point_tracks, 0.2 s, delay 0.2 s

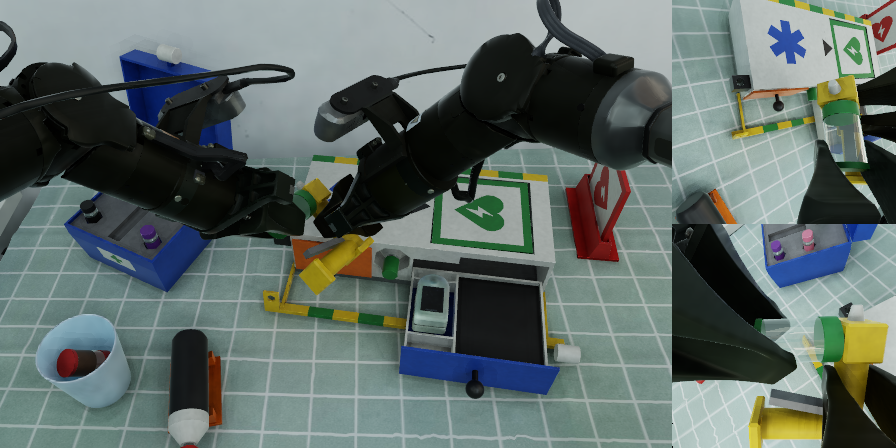R -1 -6 541, -61 37 70, 56 -43 71, 20. L -51 -2 509, 61 28 74, 79 -9 -61, 27. Camera 557, -4 -66 -75
0: (424.5, 161.7, 0.456)
1: (322.6, 226.9, 0.526)
2: (345.8, 209.2, 0.555)
10: (169.6, 176.5, 0.420)
11: (299.1, 219.4, 0.494)
12: (261.1, 224.3, 0.523)

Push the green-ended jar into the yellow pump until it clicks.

0: (420.2, 163.7, 0.454)
1: (323.9, 226.7, 0.529)
2: (335.4, 217.8, 0.544)
10: (163.9, 178.9, 0.417)
11: (301.0, 219.8, 0.488)
12: (252.3, 225.9, 0.525)
